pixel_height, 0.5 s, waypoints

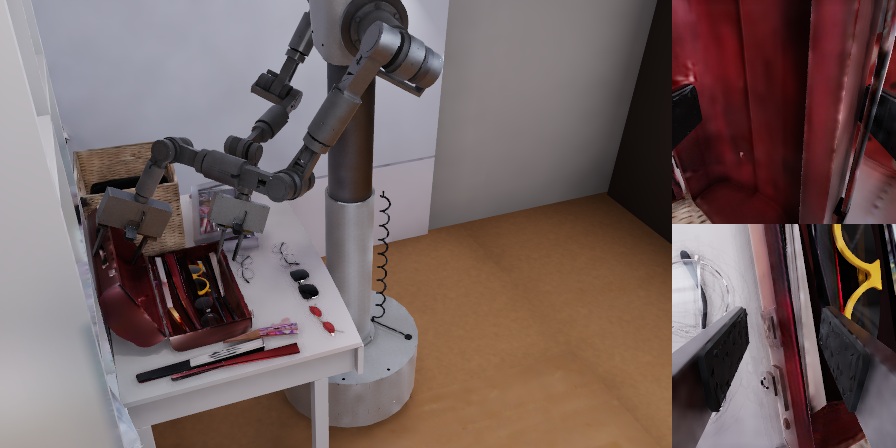R -324 1234 1643, -29 85 -44, -90 -40 -19, 41. L -568 1071 1427, -47 86 -18, -81 -51 -31, 94. Base. Camera 1303, 0 56 83, 100 0 0

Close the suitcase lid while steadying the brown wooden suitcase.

R227258061500499500499 L112260217500500500499 B500500500
